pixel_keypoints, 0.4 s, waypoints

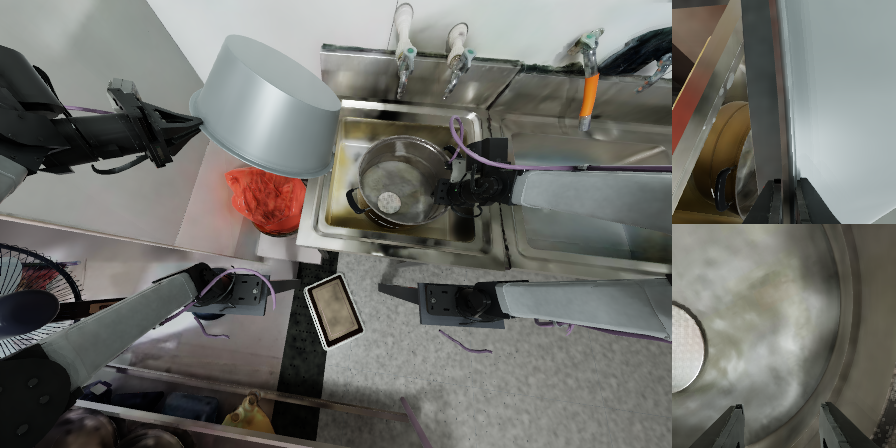R 318 -88 580, 0 -8 100, 99 14 1, 31. L -266 -188 354, 64 -48 60, 36 -51 -78, 5. Camera 542, -1 -27 -96

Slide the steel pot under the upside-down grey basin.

R638475508602481510621484504 L272363482356329458360344451
